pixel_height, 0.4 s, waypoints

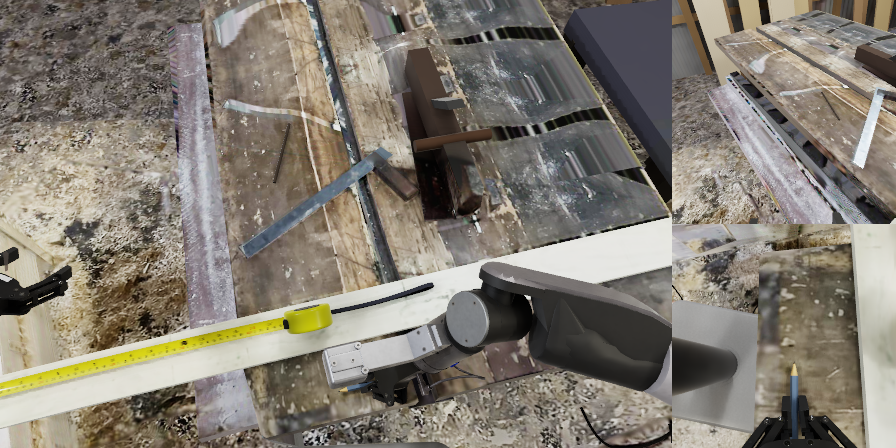R 45 742 141, -46 88 -11, -22 1 98, 6. L -370 552 245, 27 57 78, 94 2 -34, 70. Camera 758, 0 88 48, 100 0 0

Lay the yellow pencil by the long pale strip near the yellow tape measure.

R367383018500500500515
